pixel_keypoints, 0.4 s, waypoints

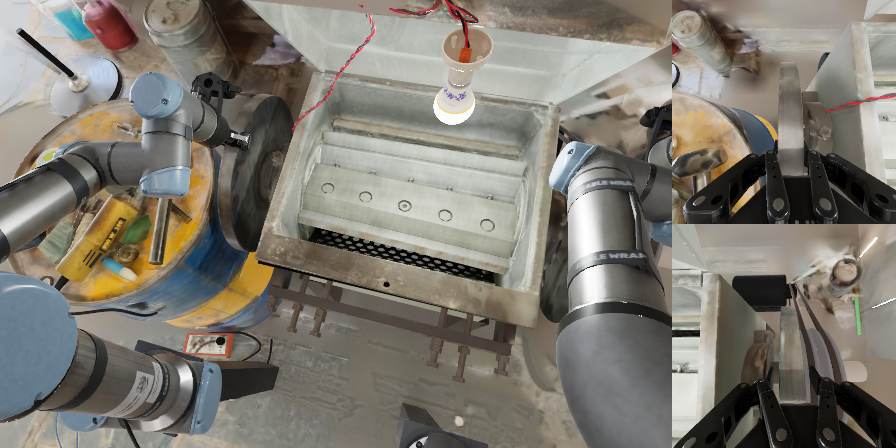R 573 -82 811, 17 12 98, 96 21 -19, 58. L -233 -186 938, 18 6 98, 96 21 -19, 36. Camera 891, -12 -33 -94

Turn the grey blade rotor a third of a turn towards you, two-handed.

R817408507759429506803440505 L375366499404387503396384495
